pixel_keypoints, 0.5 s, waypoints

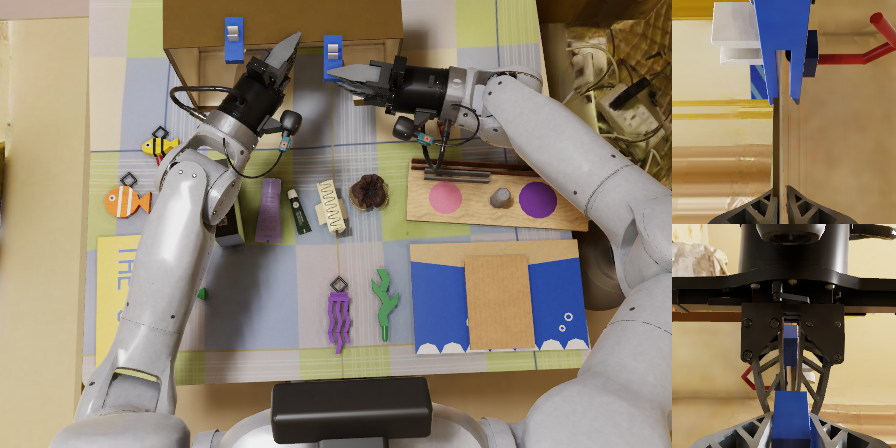R -1 -206 945, -98 -19 4, 1 -22 -97, 12. L -61 -265 958, 51 -84 18, 1 21 98, 3. Camera 1116, 0 -22 -98

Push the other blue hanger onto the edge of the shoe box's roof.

R584295501499276496500267508 L411323500458226498458216502
